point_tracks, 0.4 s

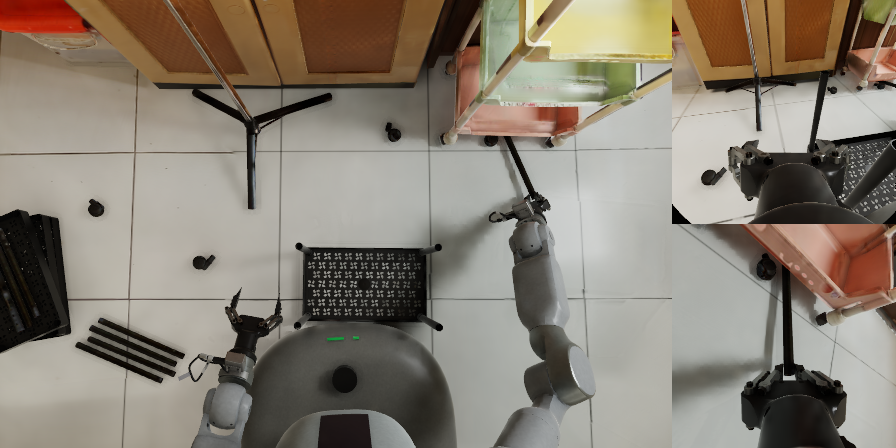R 579 -86 1449, 34 -44 83, 77 -38 -51, 17. L -193 173 1251, 13 -75 65, 99 16 -2, 97. Camera 1492, -2 -10 -99
0: (532.3, 211.9, 1.349)
1: (526.3, 197.3, 1.458)
2: (538.7, 192.1, 1.439)
10: (248.5, 333.9, 1.173)
11: (282.8, 295.6, 1.251)
12: (237.8, 288.1, 1.252)

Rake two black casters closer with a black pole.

0: (543.7, 209.7, 1.354)
1: (533.6, 191.3, 1.458)
2: (539.1, 186.9, 1.448)
